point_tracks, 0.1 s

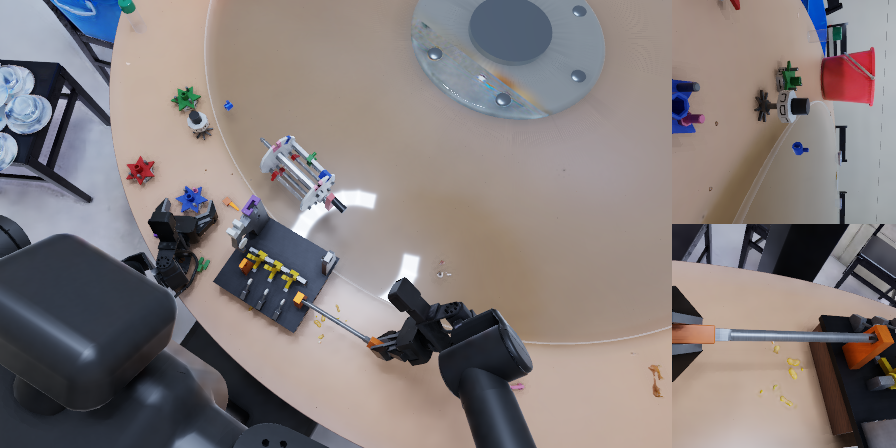R 94 257 860, -64 36 68, 44 -55 71, 14. L -370 -68 1057, 4 -84 55, 100 4 -1, 106. Camera 1010, 0 -30 -95
0: (426.2, 337.1, 0.778)
1: (378.1, 353.6, 0.848)
2: (384.0, 341.1, 0.872)
10: (180.1, 237.7, 0.991)
11: (216.2, 198.6, 1.056)
12: (167.2, 196.6, 1.058)

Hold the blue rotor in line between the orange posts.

0: (426.3, 337.2, 0.778)
1: (379.4, 351.0, 0.853)
2: (382.9, 343.7, 0.867)
10: (180.6, 236.5, 0.993)
11: (208.7, 197.1, 1.057)
12: (175.5, 195.7, 1.059)
